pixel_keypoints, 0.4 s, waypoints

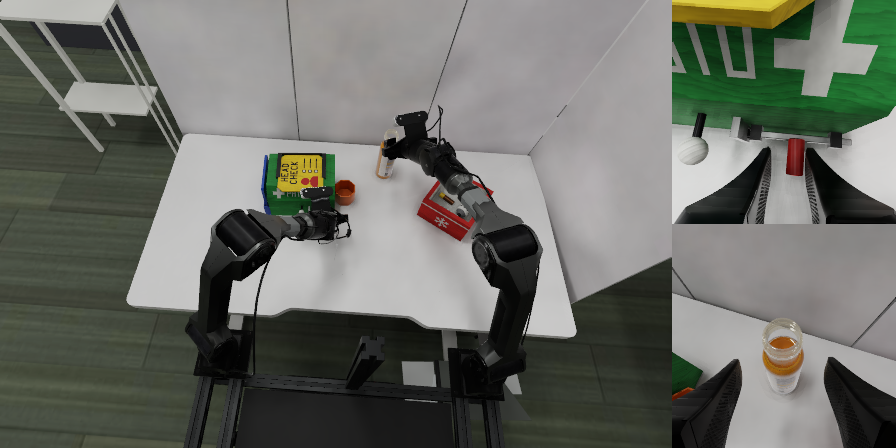R 171 -224 990, -24 -37 90, 96 -23 16, 63. L -44 -18 1058, -6 -10 99, 99 -9 5, 24. Camera 961, 2 -48 -88

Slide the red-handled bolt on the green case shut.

R582390500549382501575373499 L481498499487491499475493499
